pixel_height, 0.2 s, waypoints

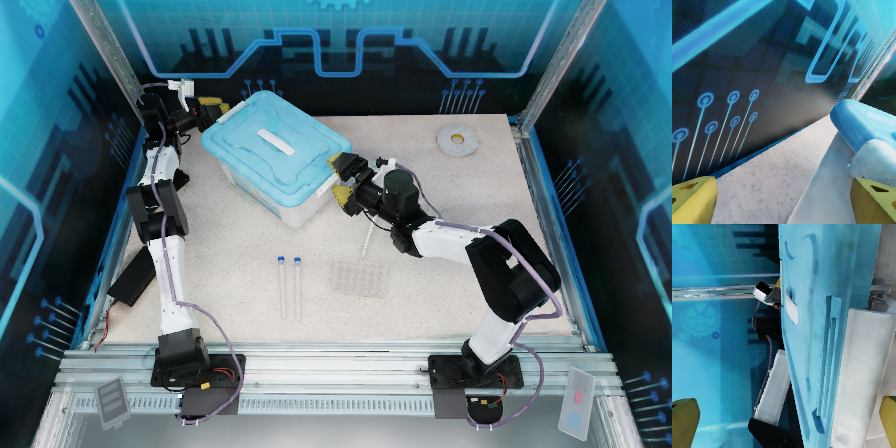R -5 745 558, -77 10 64, 8 99 -6, 89. L -315 800 840, 83 1 55, 50 -43 -75, 65. Camera 953, 0 87 50, 100 0 0

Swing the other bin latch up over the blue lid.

R331170219500500500501 L221104156500499500501
